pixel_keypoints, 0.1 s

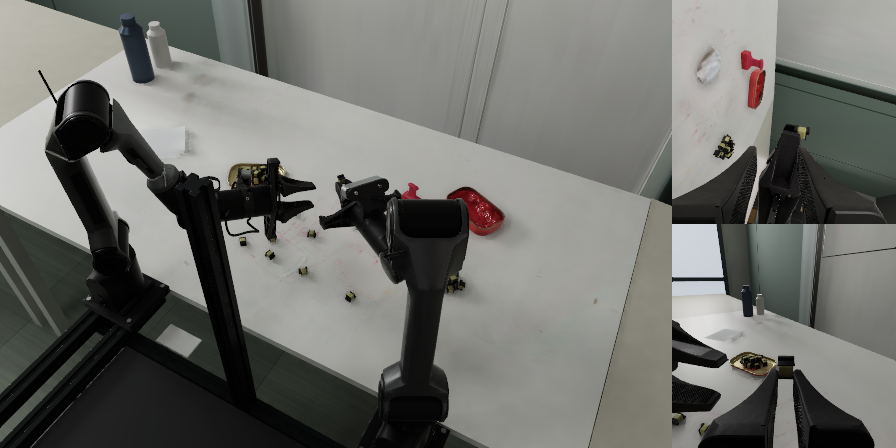R 16 -70 1113, -44 -60 67, 90 -31 31, 12. L -57 -56 1107, 91 -13 39, 10 -85 -51, 33. Camera 925, 0 -69 -72

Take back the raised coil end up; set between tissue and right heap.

R542501501509450507521445505 L411468500472437499470477501
